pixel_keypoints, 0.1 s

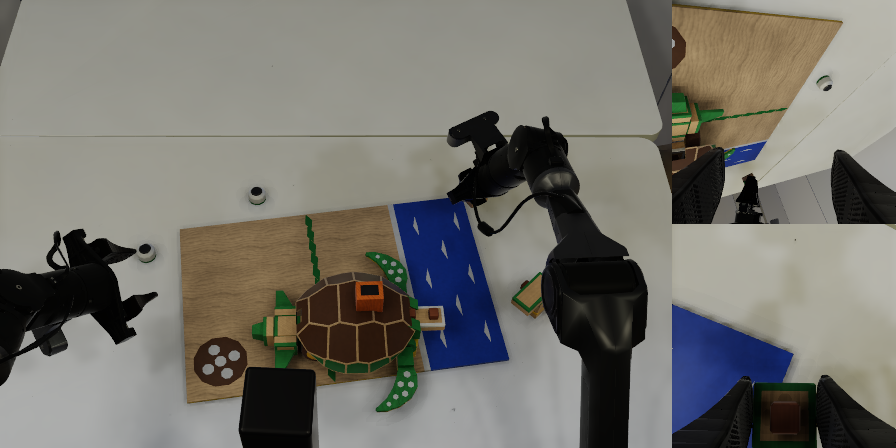R 214 -58 1286, -23 17 96, 86 -42 28, 30. L -255 68 1048, 40 -10 91, -47 -87 12, 54. Camera 1082, 0 -58 -82

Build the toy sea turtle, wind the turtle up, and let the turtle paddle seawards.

R665433476623475477632463472 L235604500287539500315620500
